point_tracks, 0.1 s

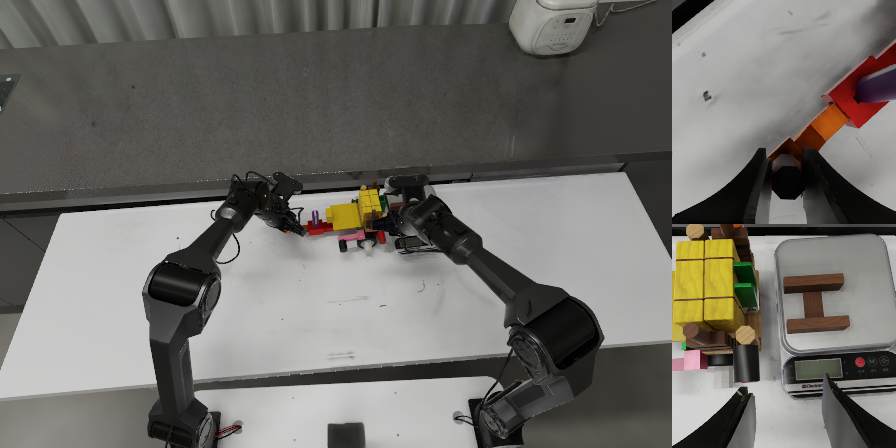R 150 -2 912, -3 5 100, 99 -11 4, 37. L -122 -1 1021, 22 25 94, 81 50 -31, 16. Camera 933, -2 -53 -85
0: (415.7, 220.2, 0.793)
1: (391.0, 224.7, 0.911)
2: (416.1, 222.0, 0.913)
10: (269.3, 210.2, 0.907)
11: (292.6, 227.2, 1.015)
12: (281.6, 220.0, 1.026)

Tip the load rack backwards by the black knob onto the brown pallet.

0: (413.2, 220.5, 0.801)
1: (387.0, 224.5, 0.919)
2: (412.3, 222.0, 0.923)
10: (274.4, 207.8, 0.906)
11: (295.0, 223.3, 1.016)
12: (288.8, 219.2, 1.023)
